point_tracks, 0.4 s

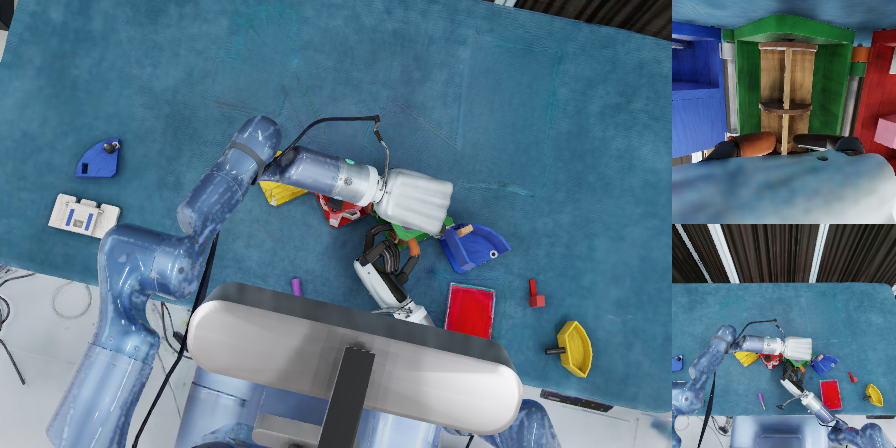R 114 10 1024, 50 -85 17, -87 -48 14, 16, tips 4 103 105, -8 119 132, -13 79 74, -29 85 66, -47 88 59. L 120 -9 973, -1 26 97, 95 29 -7, 40, tips -1 98 118, 14 135 136, 23 76 92, 36 81 76, 55 87 71. Camera 1103, 0 -18 -98
0: (368.6, 291.6, 1.004)
1: (412.8, 235.0, 1.021)
2: (394.1, 224.8, 1.026)
3: (0.004, 0.103, 0.105)
4: (-0.008, 0.119, 0.132)
5: (-0.013, 0.079, 0.074)
6: (-0.029, 0.085, 0.066)
7: (-0.047, 0.088, 0.059)
10: (421.6, 195.7, 0.857)
11: (429.0, 223.9, 0.970)
12: (393.2, 212.9, 0.975)
13: (-0.001, 0.098, 0.118)
14: (0.014, 0.135, 0.136)
15: (0.023, 0.076, 0.092)
16: (0.036, 0.081, 0.076)
17: (0.055, 0.087, 0.071)

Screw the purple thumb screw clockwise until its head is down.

0: (368.6, 291.8, 1.004)
1: (414.9, 236.3, 1.021)
2: (392.0, 223.8, 1.027)
10: (421.8, 196.7, 0.855)
11: (431.4, 223.1, 0.970)
12: (390.4, 212.6, 0.974)
13: (-0.001, 0.099, 0.117)
15: (0.023, 0.076, 0.091)
